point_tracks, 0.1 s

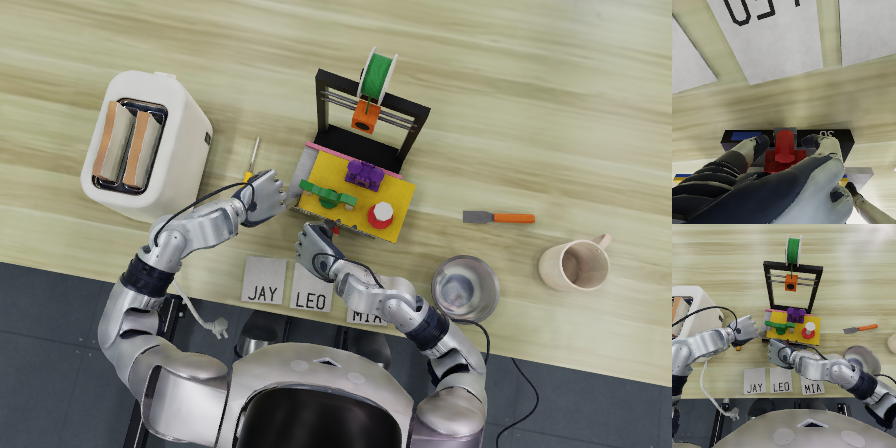R -24 35 765, 14 -18 97, -92 -38 7, 29, tips -4 75 134, -2 118 133, -11 81 86, -26 81 86, -39 85 77. L -129 -41 755, -24 -10 97, 92 -33 20, 91, tips -8 43 135, -11 156 125, 12 82 88, 27 82 88, 40 86 80. Camera 819, 2 -17 -98
0: (308.7, 261.7, 0.648)
1: (335.3, 249.3, 0.763)
2: (309.7, 238.8, 0.766)
3: (-0.004, 0.075, 0.134)
4: (-0.002, 0.118, 0.133)
5: (-0.011, 0.081, 0.086)
6: (-0.026, 0.081, 0.086)
7: (-0.039, 0.085, 0.077)
10: (268.2, 203.7, 0.639)
11: (292.1, 190.3, 0.766)
12: (231.4, 210.5, 0.745)
13: (-0.008, 0.043, 0.135)
14: (-0.011, 0.156, 0.125)
15: (0.012, 0.082, 0.088)
16: (0.027, 0.082, 0.088)
17: (0.040, 0.086, 0.080)

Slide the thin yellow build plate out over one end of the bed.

0: (309.8, 262.2, 0.621)
1: (337.7, 249.8, 0.736)
2: (309.0, 237.9, 0.739)
4: (-0.002, 0.117, 0.133)
10: (280.1, 210.5, 0.641)
11: (303.1, 197.2, 0.768)
12: (242.3, 216.0, 0.746)
